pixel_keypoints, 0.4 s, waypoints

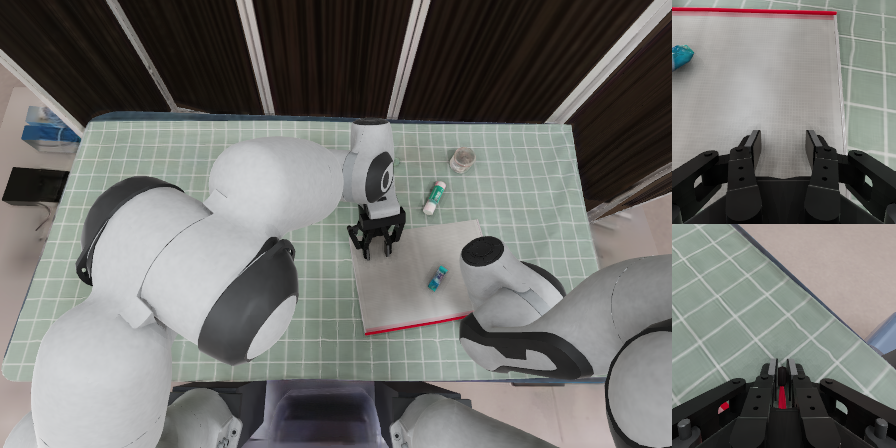R 381 251 823, 41 63 66, -66 71 -27, 9. L 101 67 885, 10 81 58, -98 19 -8, 41. Camera 878, 2 -33 -94

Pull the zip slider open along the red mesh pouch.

R687621506694654503689664506 L538481507526544507553536508
